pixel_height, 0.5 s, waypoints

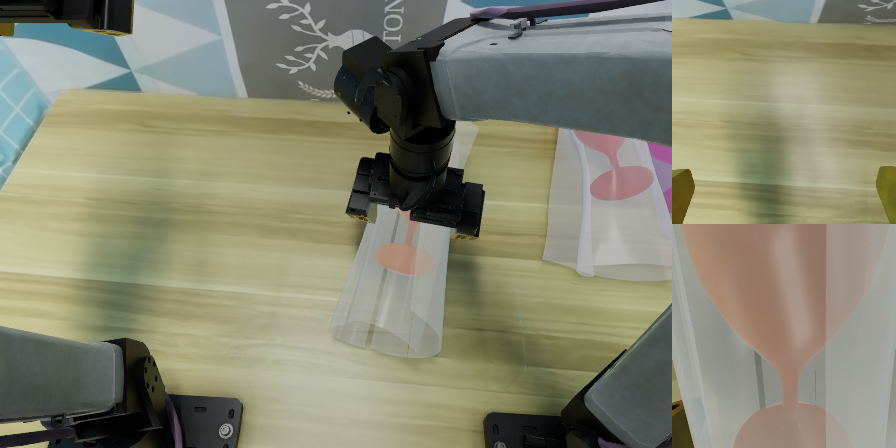R 78 484 320, 7 99 9, 96 -4 -27, 93. L -249 238 371, 2 87 49, 100 1 -4, 94. Camera 551, -3 83 55, 100 3 0

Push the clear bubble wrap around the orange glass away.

R409218064503500502494 L057023313
